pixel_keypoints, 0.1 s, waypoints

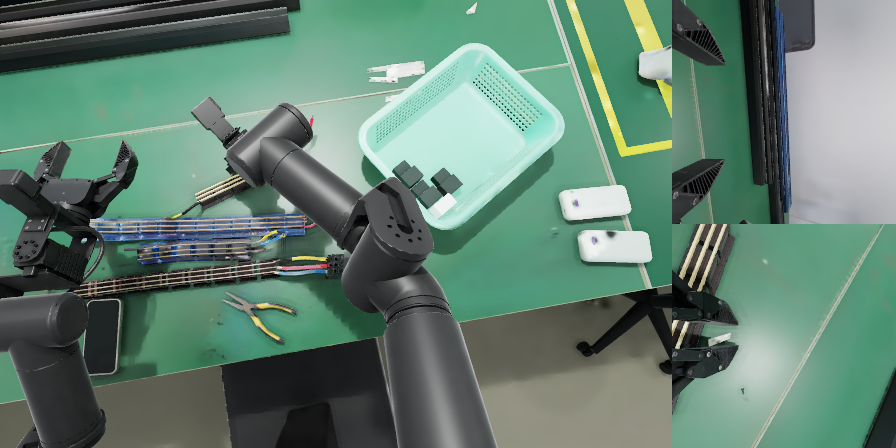R -228 -165 842, -33 -15 93, 71 -69 15, 27. L -436 -160 631, -1 -89 45, 100 -1 0, 108. Camera 808, 0 -20 -98

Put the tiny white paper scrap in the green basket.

R412396499405404502411395498
